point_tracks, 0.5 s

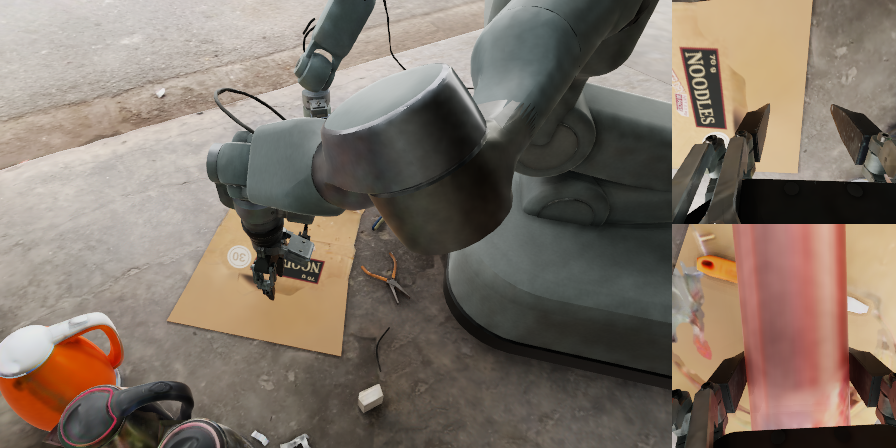R -47 -160 1245, 2 78 62, -99 8 -7, 74. L -117 119 808, 1 68 73, -19 72 -67, 55. Camera 869, -1 -68 -73
0: (318.5, 134.6, 1.171)
1: (335.9, 169.9, 1.249)
2: (304.7, 172.2, 1.242)
10: (267.8, 245.4, 0.721)
11: (270.3, 301.3, 0.783)
12: (281.3, 269.8, 0.834)

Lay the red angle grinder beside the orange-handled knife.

0: (312.8, 146.2, 1.135)
1: (325.4, 179.6, 1.220)
2: (309.1, 185.4, 1.203)
10: (267.8, 245.4, 0.721)
11: (270.2, 301.5, 0.783)
12: (281.4, 269.5, 0.834)
